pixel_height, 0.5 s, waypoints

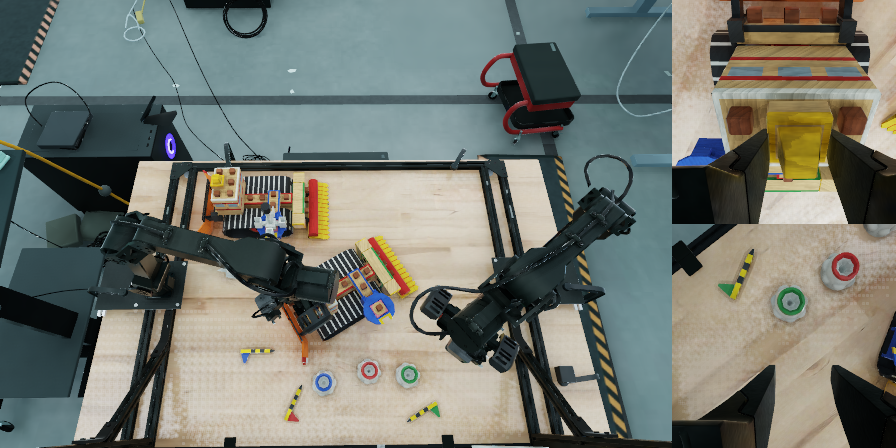R 227 795 132, -24 95 -20, -78 -7 62, 30. L -55 830 240, 23 96 14, -52 0 86, 31. Camera 1016, 0 90 43, 100 0 0

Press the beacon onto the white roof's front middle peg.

R451341221500500500501 L308293175500500503469
